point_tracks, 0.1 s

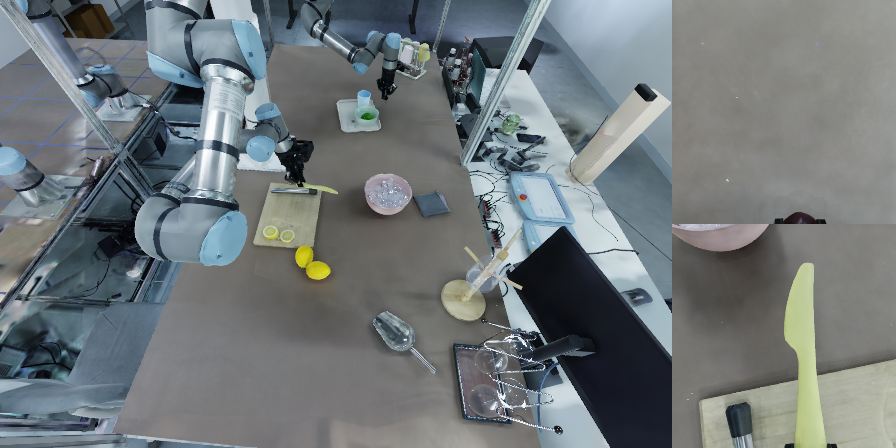R -138 -165 1151, 26 61 75, -25 79 -56, 22. L 286 -744 1710, -1 60 80, 70 58 -42, 23. Camera 1008, 1 -58 -81
0: (289.6, 158.5, 1.061)
1: (302.8, 178.5, 1.162)
2: (299.5, 186.0, 1.139)
10: (388.0, 76.6, 1.614)
11: (387.7, 98.6, 1.701)
12: (382.0, 95.7, 1.719)

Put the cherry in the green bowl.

0: (289.5, 158.5, 1.061)
1: (301.9, 180.4, 1.156)
2: (300.3, 184.0, 1.145)
10: (381.9, 69.7, 1.546)
11: (382.8, 93.3, 1.628)
12: (375.9, 91.4, 1.643)
